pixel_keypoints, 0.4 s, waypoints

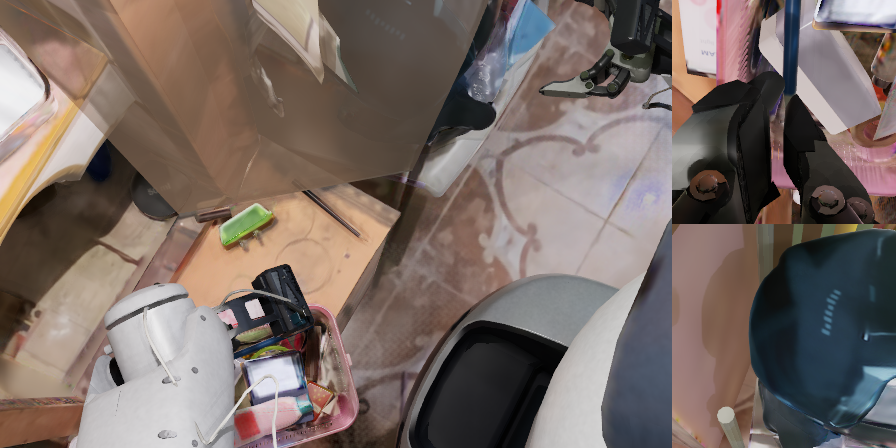R 233 -208 968, -93 -18 31, 23 -96 13, 121. L -133 146 966, 3 15 99, 43 89 -15, 0. Camera 1078, 0 -17 -99

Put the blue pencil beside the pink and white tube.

L386694546392728537380681539
